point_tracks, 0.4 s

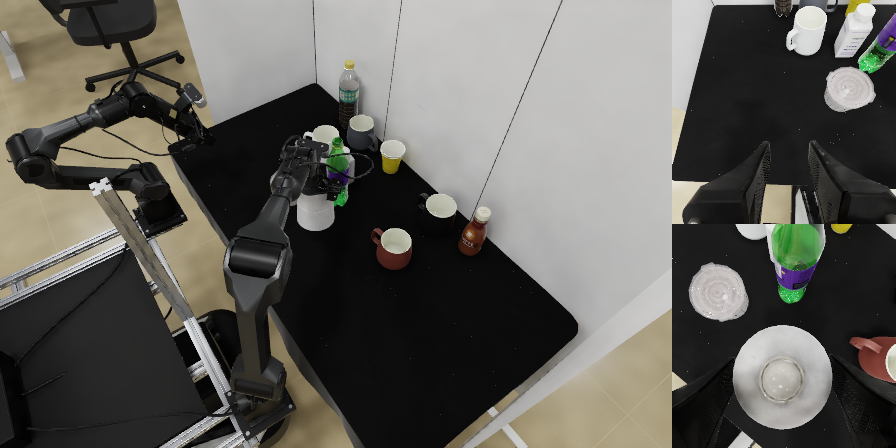R -51 -80 1071, 11 21 97, 97 20 -15, 84. L -343 -234 1159, 46 21 86, 60 65 -48, 36. Camera 1016, -1 -59 -81
0: (306.9, 176.0, 0.955)
1: (295.2, 187.5, 1.079)
2: (335.8, 195.3, 1.064)
10: (171.9, 116.9, 1.056)
11: (212.2, 141.9, 1.146)
12: (202.6, 130.3, 1.173)

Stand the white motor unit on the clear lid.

0: (293.8, 158.0, 0.981)
1: (289.9, 171.9, 1.102)
2: (314.3, 174.6, 1.095)
10: (172.0, 116.9, 1.056)
11: (212.2, 141.9, 1.146)
12: (202.6, 130.2, 1.173)
